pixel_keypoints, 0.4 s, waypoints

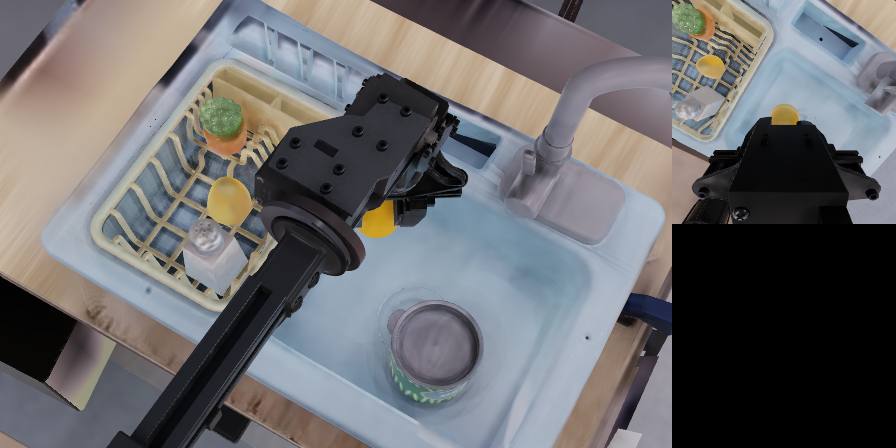R 27 -11 623, 1 27 96, 100 -4 1, 21. Camera 740, 0 -38 -93

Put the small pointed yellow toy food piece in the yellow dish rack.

R312292547329430531357412536
